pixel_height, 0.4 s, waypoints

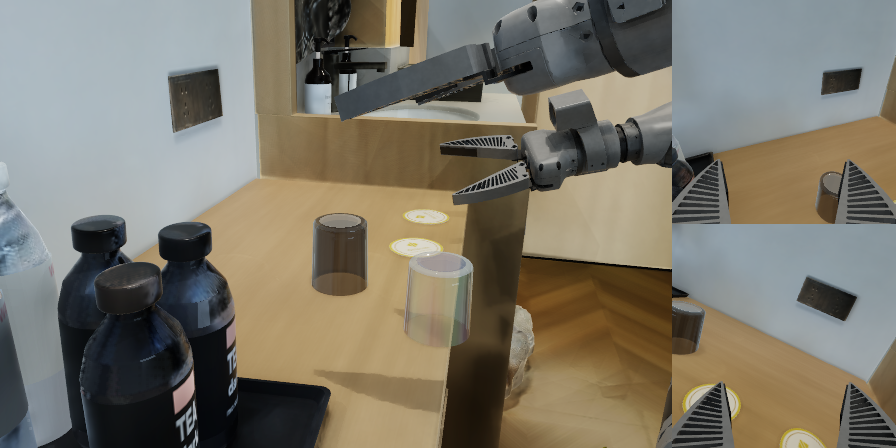R 182 218 869, -98 20 7, -1 -37 93, 118. L 47 62 510, -76 38 52, 57 1 82, 119. Camera 316, 0 33 94, 100 0 0

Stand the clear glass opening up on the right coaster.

R454180092500500500502
